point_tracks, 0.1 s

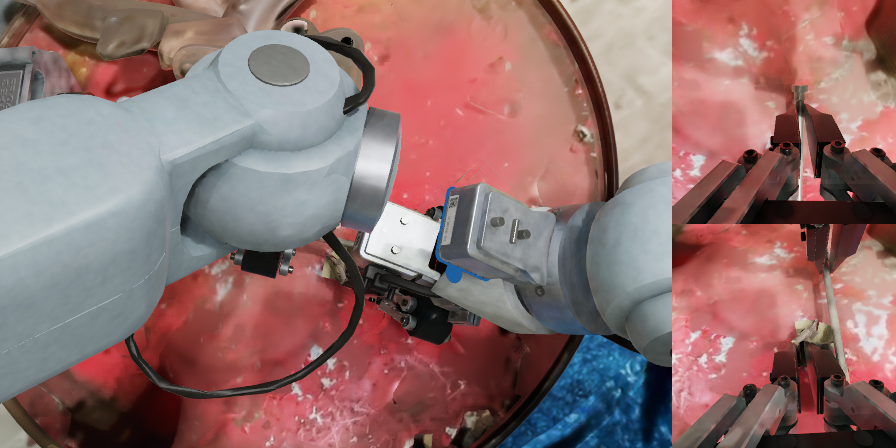R 13 43 700, -56 8 83, 25 -94 25, 9. L -45 3 706, -4 14 99, 22 -96 15, 7. Camera 701, -15 -29 -94
0: (454.6, 274.6, 0.600)
1: (348.1, 296.7, 0.696)
2: (356.9, 261.8, 0.703)
10: (274.8, 203.4, 0.587)
11: (282.4, 212.0, 0.708)
12: (274.4, 244.9, 0.704)

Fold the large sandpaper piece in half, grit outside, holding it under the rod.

0: (454.3, 274.3, 0.600)
1: (349.2, 291.1, 0.697)
2: (355.4, 266.8, 0.702)
10: (285.9, 210.4, 0.587)
11: (293.2, 225.0, 0.707)
12: (287.0, 249.4, 0.704)
